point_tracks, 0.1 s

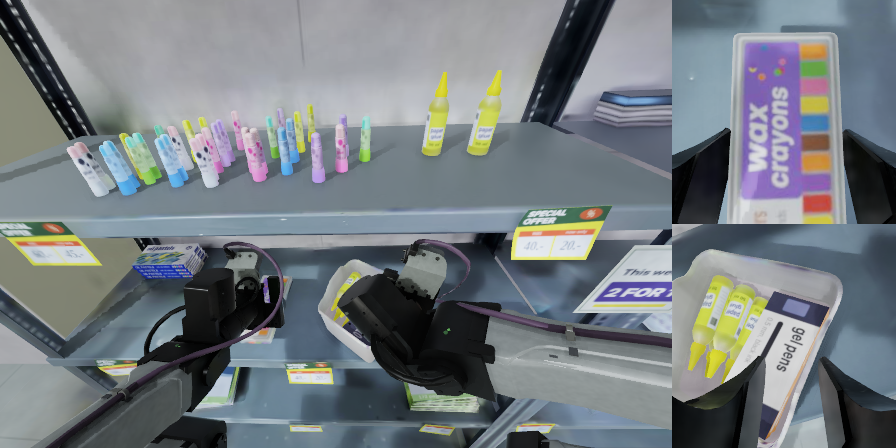R 118 152 494, 23 -23 95, 95 27 -16, 38. L -157 175 575, 16 -19 97, 99 -1 -16, 74. Camera 557, -3 -82 -57
0: (396.9, 344.5, 0.380)
1: (382.3, 297.7, 0.499)
2: (411.9, 307.4, 0.489)
10: (237.7, 334.2, 0.459)
11: (286.1, 302.7, 0.568)
12: (246.6, 301.2, 0.583)

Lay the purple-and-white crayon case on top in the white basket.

0: (414.2, 352.4, 0.367)
1: (388.0, 306.2, 0.486)
2: (418.6, 312.1, 0.481)
10: (247.0, 330.5, 0.450)
11: (294.1, 298.9, 0.555)
12: (260.2, 296.8, 0.573)
